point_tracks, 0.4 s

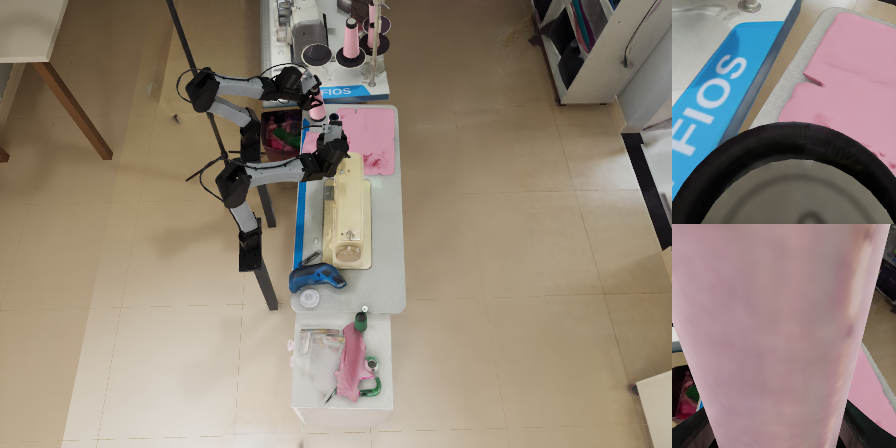R -4 -310 1694, 12 -75 65, 99 9 -8, 47. L -76 -500 1976, 73 -3 69, 43 79 -43, 52. Camera 1647, -1 -45 -89
0: (330.5, 156.2, 1.616)
1: (325.2, 132.2, 1.697)
2: (344.6, 133.7, 1.691)
10: (293.1, 93.8, 1.894)
11: (320.7, 104.6, 1.961)
12: (313.1, 92.2, 1.992)

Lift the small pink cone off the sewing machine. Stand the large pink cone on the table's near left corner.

0: (329.9, 156.2, 1.622)
1: (329.5, 133.0, 1.702)
2: (335.9, 133.5, 1.701)
10: (292.4, 93.8, 1.895)
11: (321.4, 106.5, 1.957)
12: (311.1, 89.4, 1.998)
